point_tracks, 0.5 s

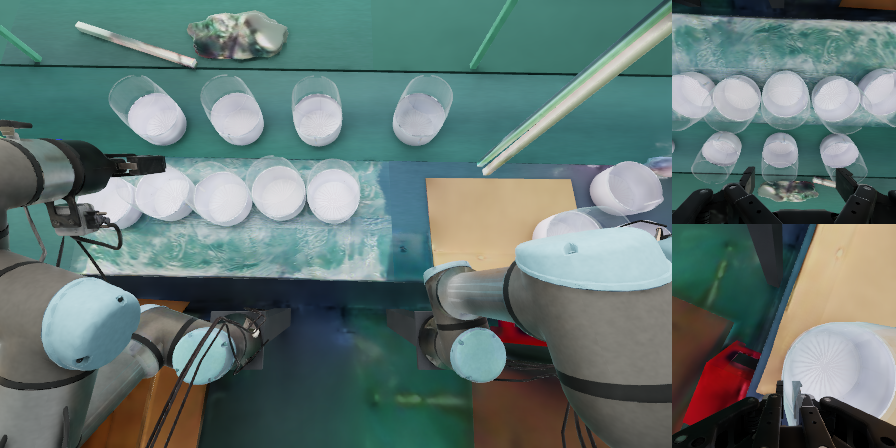R 707 98 757, 1 23 97, -34 -91 22, 12. L -358 -112 521, 0 -26 96, -100 1 0, 88. Camera 910, 0 -23 -97
0: (652.9, 255.8, 0.641)
1: (607.5, 266.9, 0.754)
2: (600.9, 255.5, 0.761)
10: (82.4, 167.4, 0.406)
11: (108.9, 162.7, 0.521)
12: (168.2, 162.3, 0.521)

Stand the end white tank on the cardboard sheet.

0: (666.4, 271.3, 0.634)
1: (617.0, 278.2, 0.748)
2: (613.4, 270.7, 0.753)
